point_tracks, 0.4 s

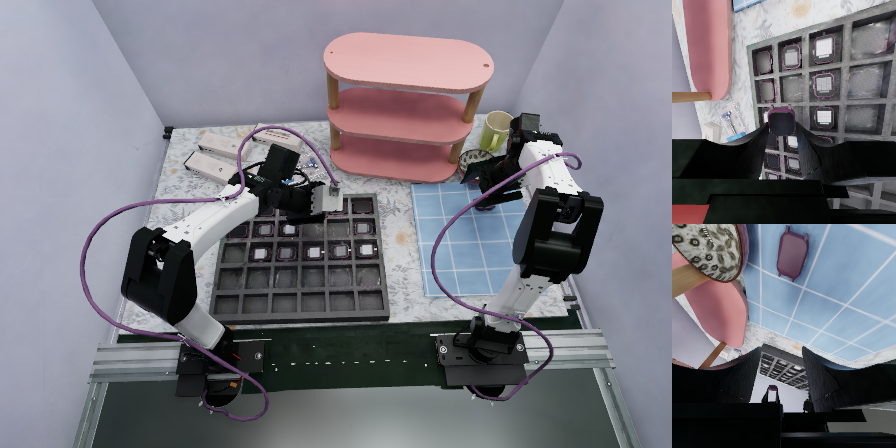R 350 -81 984, -10 26 96, 26 94 -23, 63. L -53 -31 955, 65 18 74, -3 98 -20, 41. Camera 938, -3 -51 -86
0: (494.6, 174.7, 0.869)
1: (466.1, 177.8, 0.994)
2: (477.1, 207.6, 0.975)
10: (278.6, 201.1, 0.866)
11: (314.4, 223.5, 0.949)
12: (315.4, 199.9, 0.961)

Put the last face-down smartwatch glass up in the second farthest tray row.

0: (494.7, 171.3, 0.914)
1: (481.6, 181.1, 1.040)
2: (490.7, 208.2, 1.005)
10: (283.9, 197.3, 0.890)
11: (311.2, 225.0, 0.976)
12: (312.0, 207.9, 0.995)
